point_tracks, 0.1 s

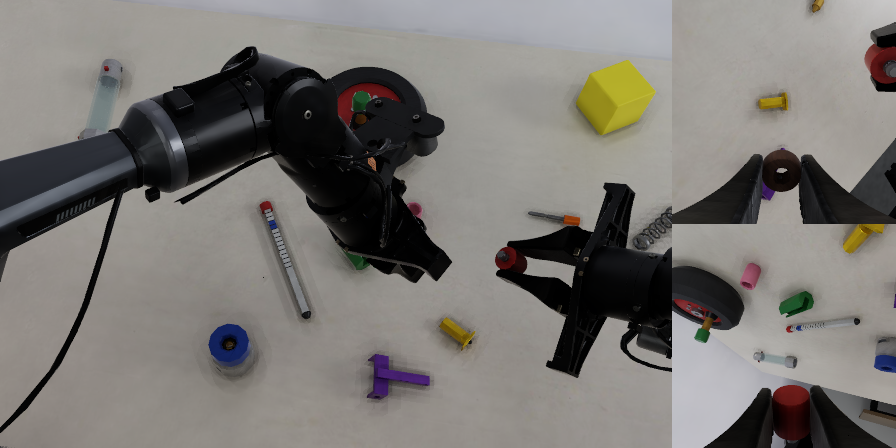R 168 37 610, -64 -12 76, -36 92 -16, 21. L 63 32 618, 47 49 73, 61 42 -68, 21. Camera 722, 0 -49 -87
0: (652.9, 290.2, 0.519)
1: (528.0, 243.9, 0.613)
2: (513.8, 285.6, 0.607)
10: (344.3, 189.5, 0.530)
11: (419.9, 269.0, 0.604)
12: (390.0, 249.0, 0.632)

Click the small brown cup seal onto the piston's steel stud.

0: (652.8, 290.2, 0.519)
1: (524.4, 254.6, 0.612)
2: (517.5, 275.0, 0.608)
10: (376.1, 184.8, 0.504)
11: (468.8, 249.0, 0.574)
12: (451.1, 243.9, 0.589)
